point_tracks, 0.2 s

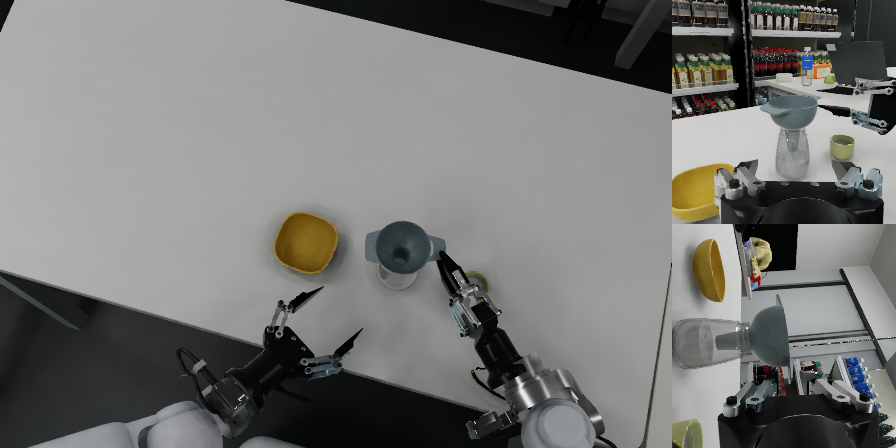R 152 52 1190, -48 -85 21, 9 -29 -95, 25. L 6 124 1203, 71 -54 45, 68 70 -23, 82. Camera 1272, 0 -31 -95
0: (486.5, 334.3, 1.164)
1: (439.4, 264.0, 1.211)
2: (446.0, 256.3, 1.168)
10: (278.6, 361.8, 1.149)
11: (364.6, 335.9, 1.191)
12: (316.2, 284.9, 1.214)

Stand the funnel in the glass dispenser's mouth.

0: (501.8, 357.1, 1.152)
1: (453.7, 285.2, 1.199)
2: (461.0, 278.1, 1.156)
10: (278.6, 361.8, 1.148)
11: (364.7, 336.0, 1.191)
12: (316.0, 284.8, 1.214)
